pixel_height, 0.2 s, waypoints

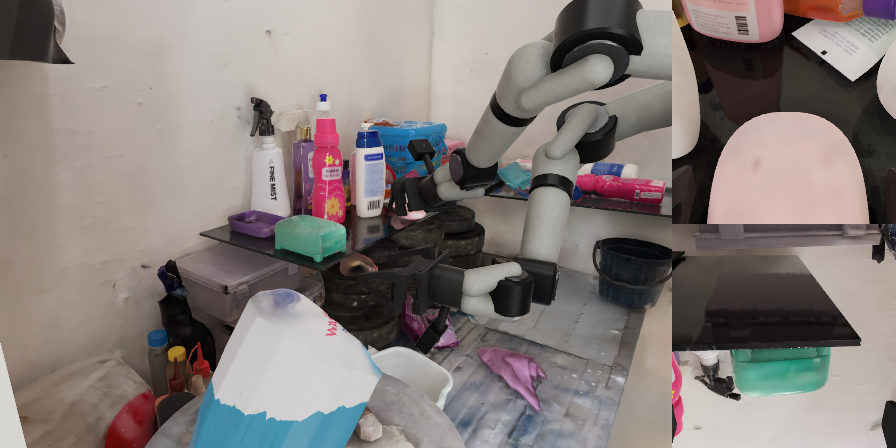R 68 291 674, -84 0 54, -54 0 -84, 89. L 152 267 958, -33 51 80, 93 1 38, 81. Camera 574, 0 31 95, 100 0 0

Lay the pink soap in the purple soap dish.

R380269284500500500501 L409205307500500500495
